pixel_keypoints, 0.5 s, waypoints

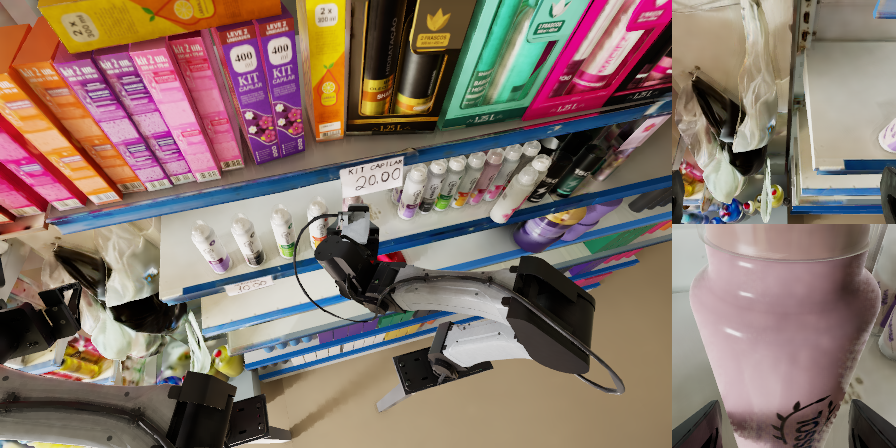R 37 -3 756, 2 -65 76, 100 -1 -3, 63. L -426 106 472, -21 -36 91, 96 -23 13, 98. Camera 707, 0 -54 -84

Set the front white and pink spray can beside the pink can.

R538583449504526448543516463 L140704500
